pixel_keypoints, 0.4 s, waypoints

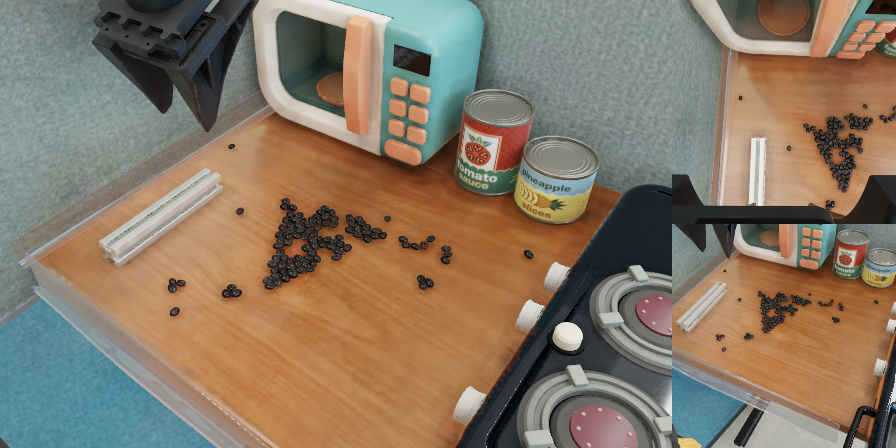R -122 -92 511, 23 44 87, 83 37 -41, 45. Camera 393, -1 -76 -65

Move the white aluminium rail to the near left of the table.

R256241624292391583347430580
